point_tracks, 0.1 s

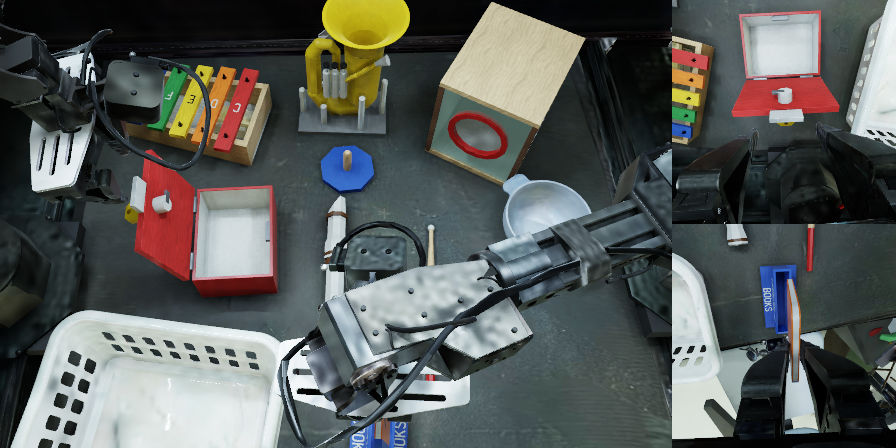R 41 166 547, 14 42 90, 99 1 -16, 7. L -236 -56 647, 27 41 87, 7 89 -44, 55. Camera 770, -1 -45 -89
0: (368.7, 378.6, 0.439)
1: (366.2, 402.0, 0.549)
2: (394.9, 403.8, 0.544)
10: (44.3, 109.2, 0.543)
11: (117.6, 202.5, 0.631)
12: (124.1, 144.2, 0.664)

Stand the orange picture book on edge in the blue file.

0: (365.3, 390.3, 0.438)
1: (367.6, 417.2, 0.545)
2: (389.2, 418.8, 0.542)
10: (44.3, 109.0, 0.543)
11: (117.5, 202.7, 0.631)
12: (124.1, 143.7, 0.664)
